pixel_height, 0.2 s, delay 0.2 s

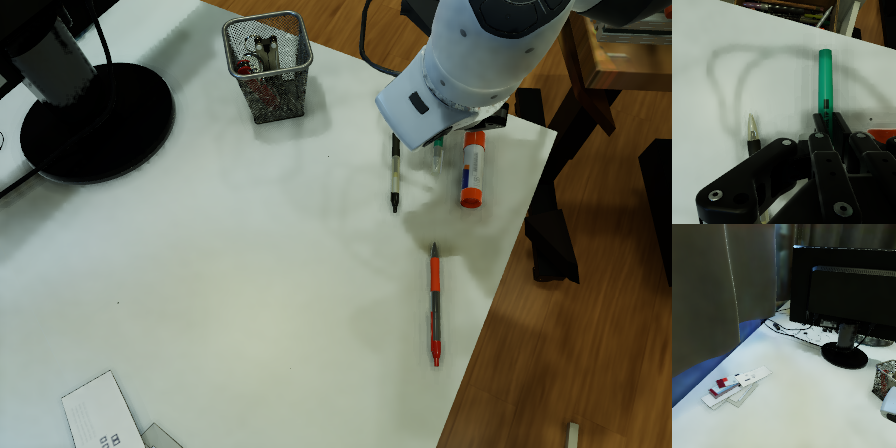R 137 517 412, 7 91 40, 98 1 -18, 11. Camera 544, 0 89 46, 100 0 0

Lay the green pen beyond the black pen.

R408115069500494500490
